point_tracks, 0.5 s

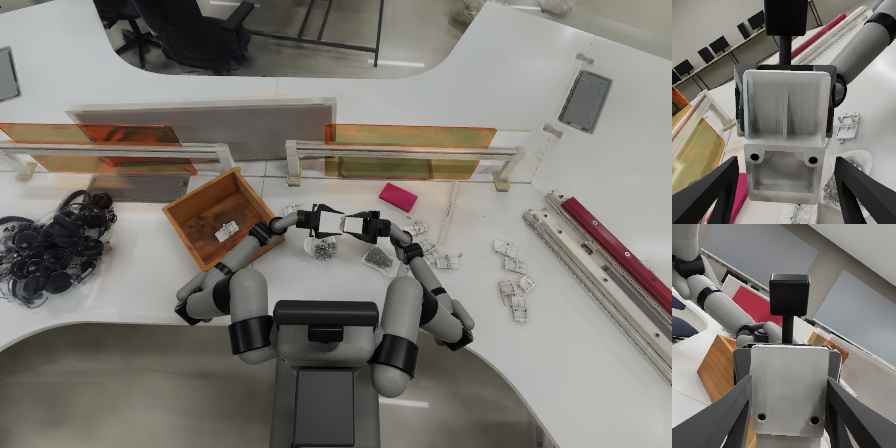R 35 1 1105, -95 -10 -30, 11 -99 -2, 44. L 12 -1 1134, 99 12 4, -12 99 0, 61. Camera 1229, 2 -48 -88
0: (383.2, 228.1, 1.141)
1: (346.2, 234.8, 1.106)
2: (348.6, 213.9, 1.105)
10: (301.6, 219.2, 1.130)
11: (338.3, 236.5, 1.134)
12: (341.4, 210.7, 1.134)

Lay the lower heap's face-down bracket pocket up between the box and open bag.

0: (383.2, 228.3, 1.141)
1: (347.0, 227.8, 1.105)
2: (347.7, 221.2, 1.105)
10: (303.1, 219.2, 1.130)
11: (340.9, 226.7, 1.134)
12: (341.6, 220.4, 1.134)
